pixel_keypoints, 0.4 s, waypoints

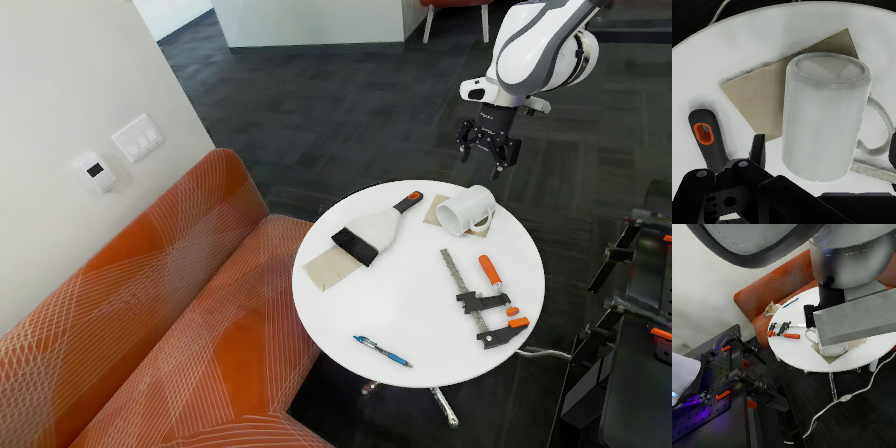R 347 -130 830, -4 78 62, 52 54 -66, 89. Camera 718, -20 -66 -72

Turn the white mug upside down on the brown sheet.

R655410580625455571657486577
